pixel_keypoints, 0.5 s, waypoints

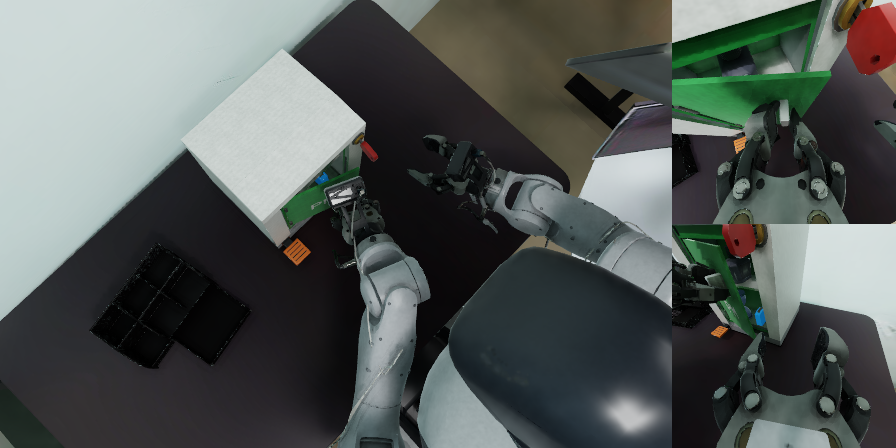R 164 -136 1189, -89 -41 21, 44 -88 17, 66. L 18 -61 1158, -33 -69 65, 92 -38 7, 12. Camera 1334, 0 -19 -98

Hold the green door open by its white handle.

R637435499572429499590370500 L500578487515506487504503490
